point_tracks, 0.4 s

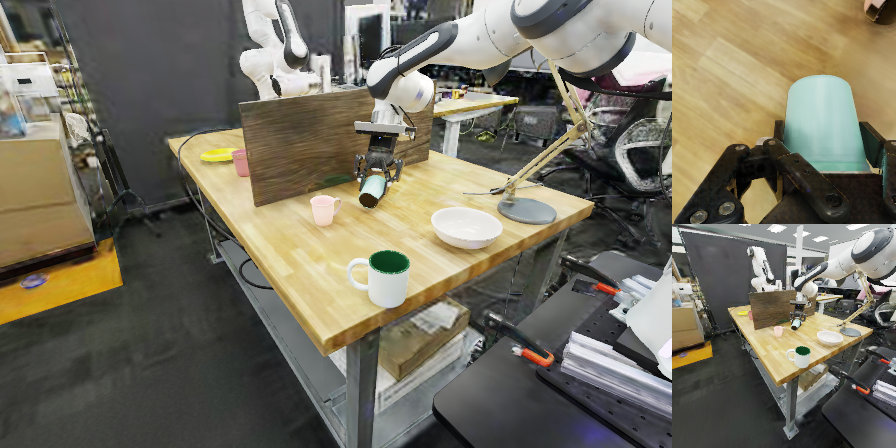R 106 -93 973, -19 98 1, -91 -18 37, 67. Camera 439, -2 -87 -49
0: (381.2, 150.1, 0.972)
1: (387.7, 193.7, 0.957)
2: (358.9, 189.3, 0.989)

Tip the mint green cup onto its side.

0: (381.3, 153.0, 0.976)
1: (381.1, 195.5, 0.968)
2: (365.4, 193.0, 0.986)
